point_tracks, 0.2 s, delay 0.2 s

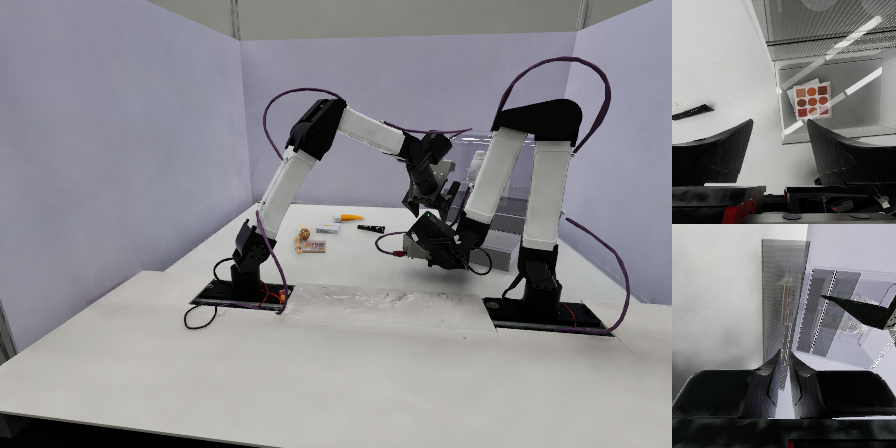R 325 64 924, 28 -4 96, 6 -100 -5, 10. L 274 -26 1030, 46 51 72, 73 24 -64, 83. Camera 403, 0 -95 -32
0: (464.3, 253.9, 0.809)
1: (460.8, 254.1, 0.925)
2: (461.7, 242.8, 0.923)
10: (418.7, 191.0, 0.943)
11: (447.5, 219.2, 0.997)
12: (415.2, 211.2, 1.063)

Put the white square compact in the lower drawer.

0: (464.2, 253.8, 0.809)
1: (460.8, 252.3, 0.925)
2: (461.4, 244.6, 0.924)
10: (393.7, 181.5, 0.959)
11: (427.4, 210.3, 0.994)
12: (400.7, 202.3, 1.073)
